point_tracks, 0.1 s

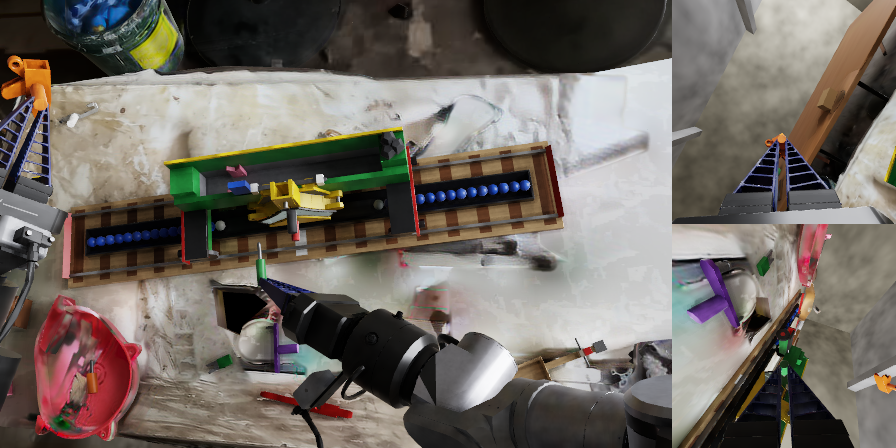R -86 77 811, -76 -28 58, -58 -11 -81, 11. L -278 -106 594, 35 -93 11, 64 33 69, 11. Camera 855, -17 -26 -95
0: (340.3, 320.1, 0.741)
1: (275.8, 285.4, 0.823)
2: (259.7, 284.5, 0.798)
10: (-17.1, 229.8, 0.581)
11: (52.1, 116.9, 0.605)
12: (19.5, 101.8, 0.583)

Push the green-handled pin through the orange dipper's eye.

0: (332.2, 310.7, 0.764)
1: (266.1, 276.4, 0.839)
2: (256.3, 274.9, 0.822)
10: (2.5, 232.6, 0.581)
11: (86.9, 130.5, 0.609)
12: (71.6, 119.2, 0.593)
